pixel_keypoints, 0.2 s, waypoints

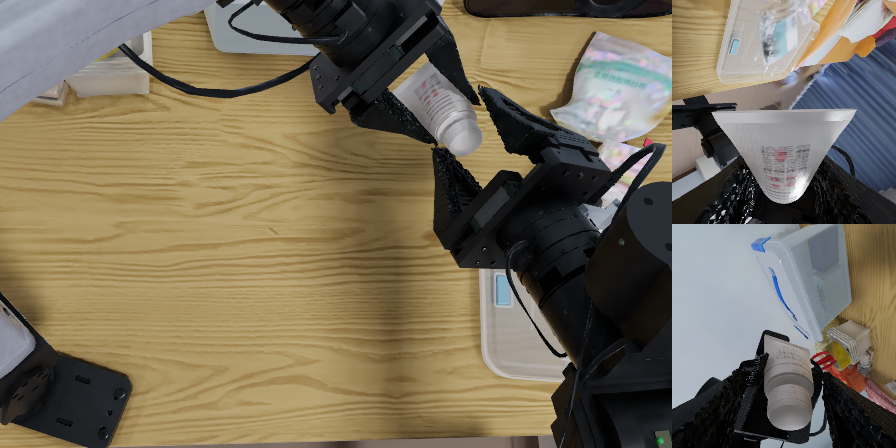R 98 -68 516, -38 -75 54, -50 66 57, 57. L 81 -84 527, 70 52 50, 71 -61 -36, 42. Camera 707, 11 -32 -94

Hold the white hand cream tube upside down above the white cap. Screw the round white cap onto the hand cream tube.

R760615424697338427623465439 L499172493608298546587320521
